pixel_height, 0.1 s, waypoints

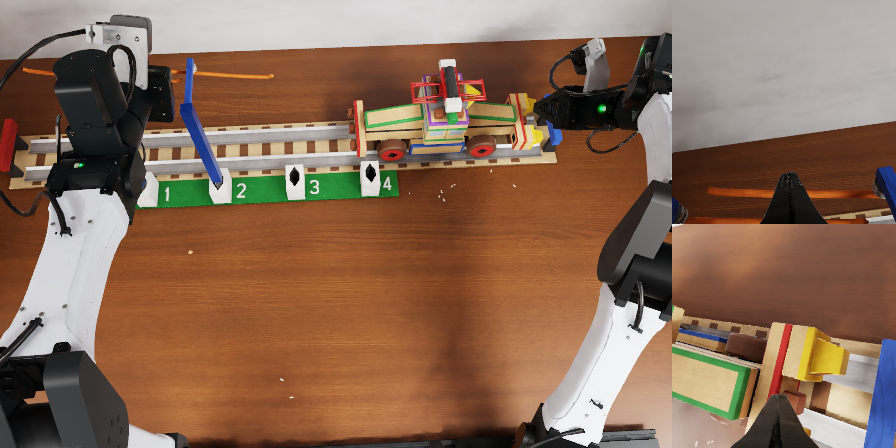R 340 792 528, -56 67 48, 83 49 28, 0. L -261 614 484, -3 36 93, 99 12 -1, 0. Camera 899, 0 93 37, 100 0 0

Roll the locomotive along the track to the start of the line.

R535117087495499503500 L109062298499499497500
